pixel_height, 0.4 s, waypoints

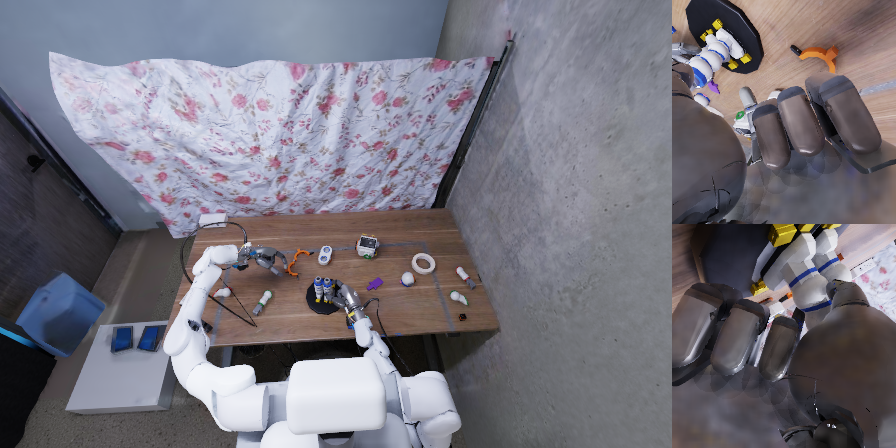R -27 1212 632, -81 47 36, -42 -3 -91, 30, tips -45 -136 236, -46 -178 241, -20 -140 138, -1 -142 133, 16 -149 128. L -226 1096 663, 44 76 -48, 17 45 88, 47, tips -90 134 214, -89 194 219, -43 152 124, -25 150 119, -8 162 111. Camera 1284, 1 76 65, 100 -1 0

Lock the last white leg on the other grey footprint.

R330290071502492499470t500500500i500500500 L282271188500500500502t500500500i500499500
